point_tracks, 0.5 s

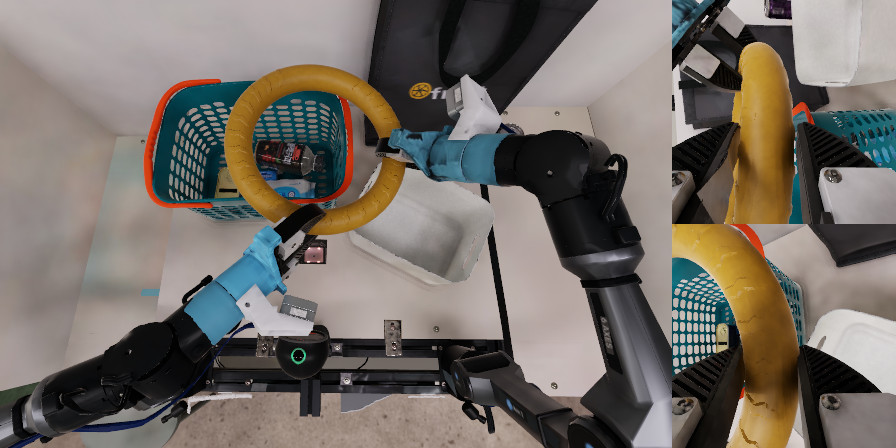R 95 -113 486, -50 -24 83, 82 17 54, 35. L -35 0 433, 62 -58 53, -22 51 83, 42. Camera 692, 0 -27 -96
0: (455.0, 159.0, 0.386)
1: (381.6, 150.0, 0.471)
2: (405.5, 159.9, 0.501)
10: (248.9, 279.4, 0.370)
11: (309.2, 234.0, 0.459)
12: (315.8, 212.5, 0.408)

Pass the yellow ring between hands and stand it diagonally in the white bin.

0: (454.0, 160.8, 0.386)
1: (388.4, 155.5, 0.480)
2: (397.1, 159.0, 0.491)
10: (245.4, 279.4, 0.362)
11: (306.5, 236.3, 0.463)
12: (317.0, 204.1, 0.382)
